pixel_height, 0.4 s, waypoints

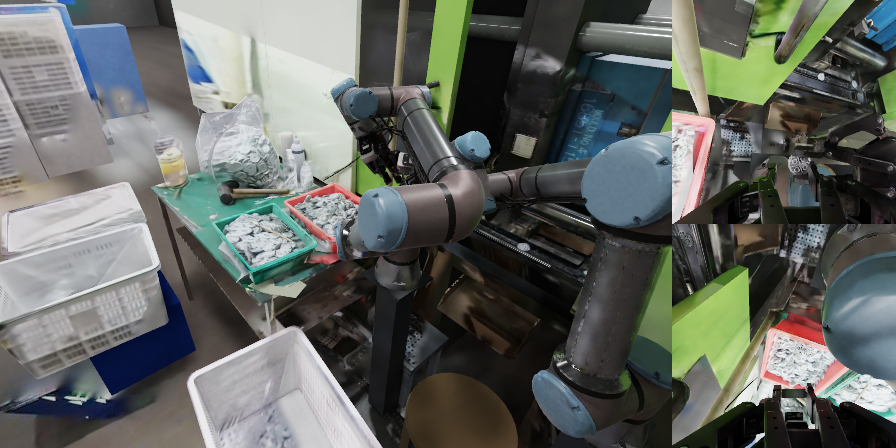R 200 534 1003, -41 67 62, -63 28 -73, 29. L 175 515 1015, 50 86 -10, 60 -43 -68, 38. Camera 823, 0 56 83, 100 0 0

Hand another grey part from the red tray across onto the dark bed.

R429194233484543508489 L393179310500500500499
